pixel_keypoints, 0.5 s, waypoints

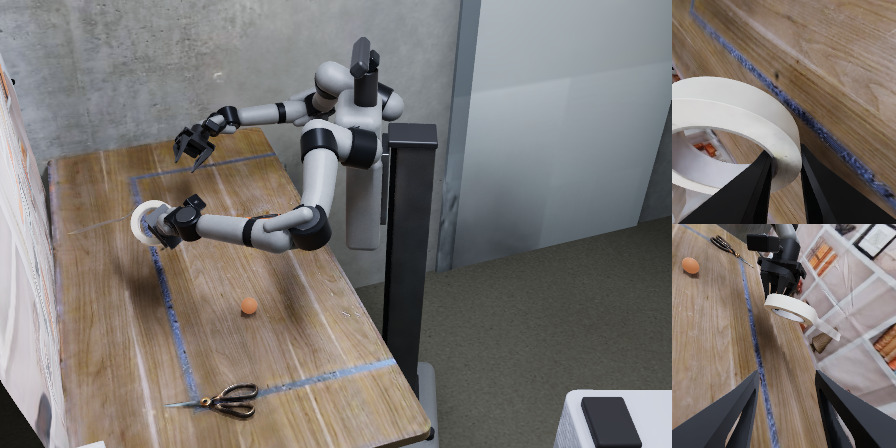R -415 -165 2065, -19 75 -63, -78 -51 -37, 48. L -437 33 1915, -27 32 91, 69 73 -5, 23. Base. Camera 1247, 0 -83 -56

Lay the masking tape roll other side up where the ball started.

R371361504366409499348389500 L334497500336526500326512500
